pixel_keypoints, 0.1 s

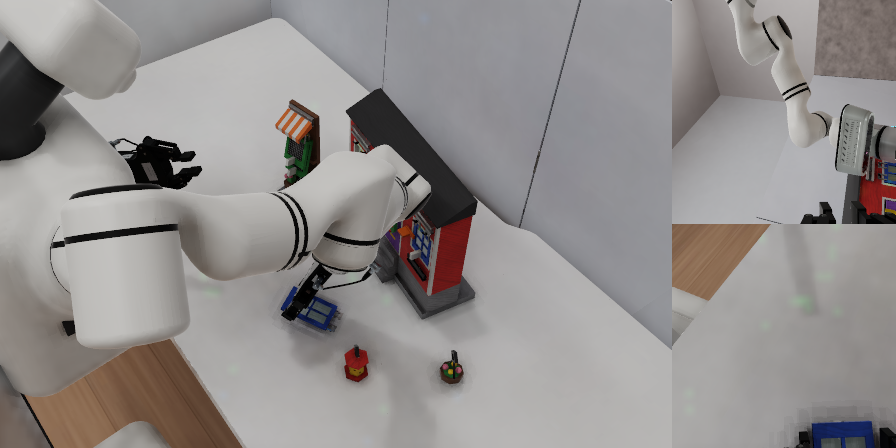R -58 114 1206, -40 50 77, 39 -67 64, 58. L -206 -84 1107, 92 -4 -39, 27 79 55, 20. Camera 989, 0 -68 -73

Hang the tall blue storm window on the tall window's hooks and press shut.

R492556500452637501471585499 L286419500360430501348391499
